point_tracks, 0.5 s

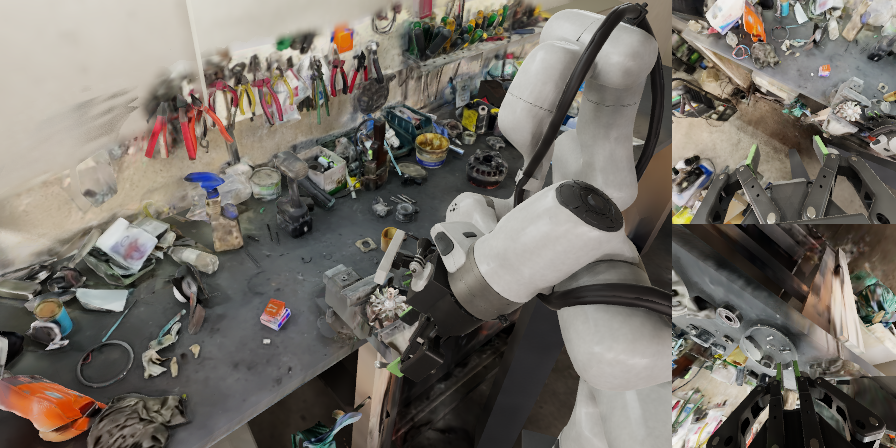R 191 141 1288, -37 28 88, -27 88 -39, 20. L 91 175 725, -47 57 68, 29 -62 73, 88. Camera 997, 1 -77 -64
0: (436.2, 269.7, 1.182)
1: (412.0, 271.8, 1.296)
2: (408.7, 286.3, 1.280)
10: (450.7, 307.5, 0.644)
11: (405.8, 317.2, 0.764)
12: (391.1, 377.0, 0.686)

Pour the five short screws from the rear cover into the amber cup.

0: (435.9, 276.7, 1.182)
1: (409.2, 278.2, 1.293)
2: (406.6, 292.8, 1.277)
10: (450.7, 307.5, 0.644)
11: (405.8, 317.2, 0.764)
12: (391.1, 377.1, 0.686)
